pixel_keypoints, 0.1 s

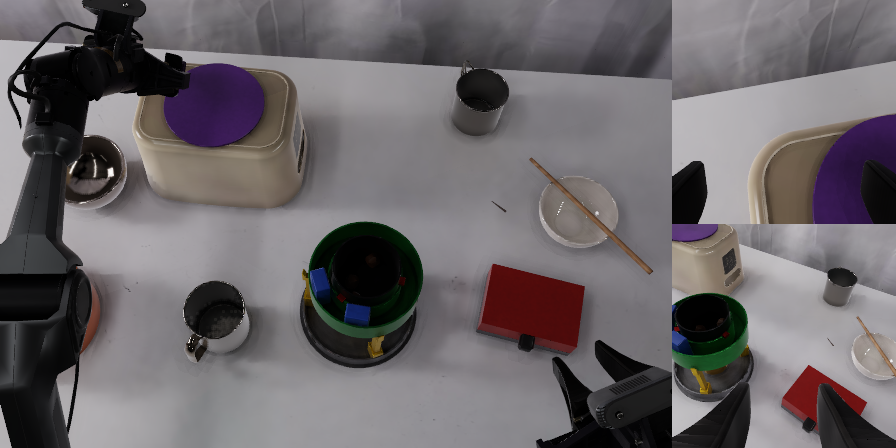R 230 131 654, -27 -51 82, 93 -35 10, 36. L -259 -225 976, 17 -30 94, 96 25 -9, 83. Camera 981, 0 -44 -90

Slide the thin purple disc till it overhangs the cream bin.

R831857500717727500775692500 L301257499376253499297230497
